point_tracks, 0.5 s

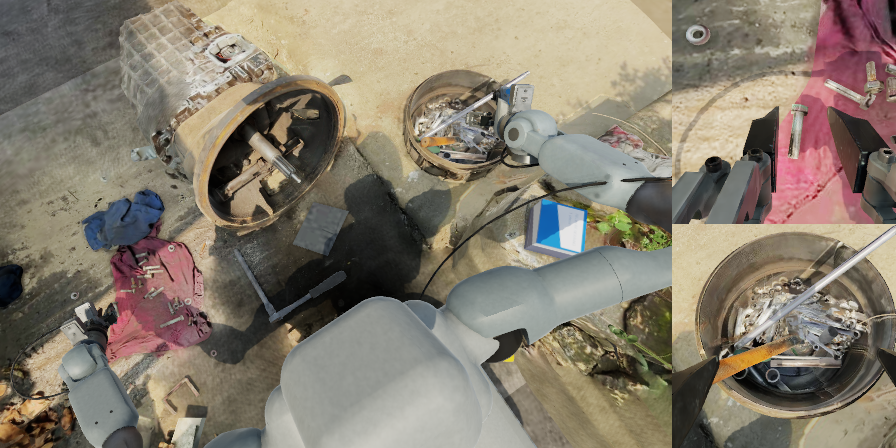R 400 -286 1180, 2 -34 94, 100 2 -1, 100. L -690 251 1338, -29 -30 91, 88 -46 13, 31. Camera 1462, 0 -27 -96
0: (501.7, 121.7, 1.067)
1: (464.1, 115.6, 1.181)
2: (509.7, 116.4, 1.179)
10: (98.3, 327.8, 1.229)
11: (114.3, 303.3, 1.341)
12: (98.1, 311.6, 1.335)

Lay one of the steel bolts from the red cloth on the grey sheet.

0: (501.6, 121.0, 1.066)
1: (463.6, 114.9, 1.180)
2: (509.6, 115.7, 1.178)
10: (104.0, 329.3, 1.258)
11: (119.0, 305.3, 1.371)
12: (103.5, 313.2, 1.364)
